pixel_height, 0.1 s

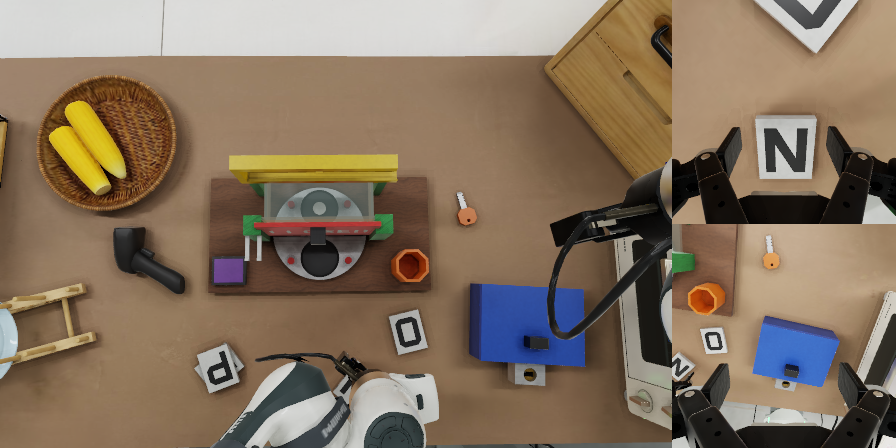R 311 530 59, -1 100 -8, 98 2 17, 88. L 51 849 -180, -2 100 0, 77 2 -63, 77. Camera 870, -1 99 13, 100 1 0

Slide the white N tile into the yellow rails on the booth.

L366376009501500500501
